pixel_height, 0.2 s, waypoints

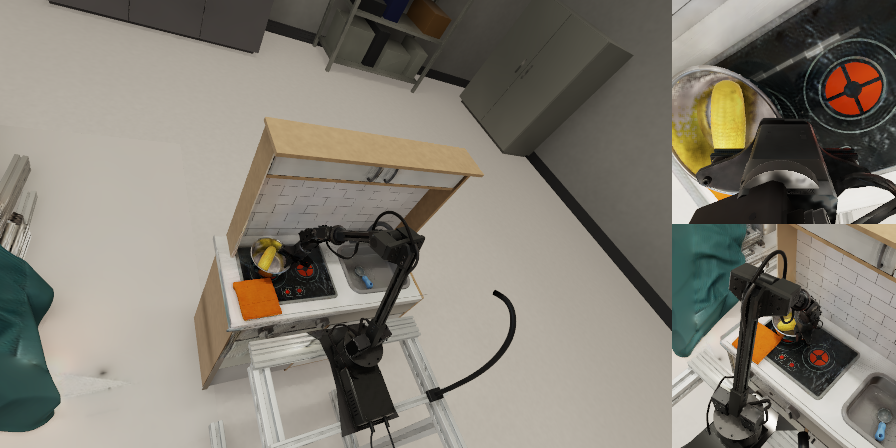R 224 817 602, -18 98 2, 97 18 -13, 7. Camera 916, 31 68 67, 91 -41 0

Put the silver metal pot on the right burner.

R300261116502500500493
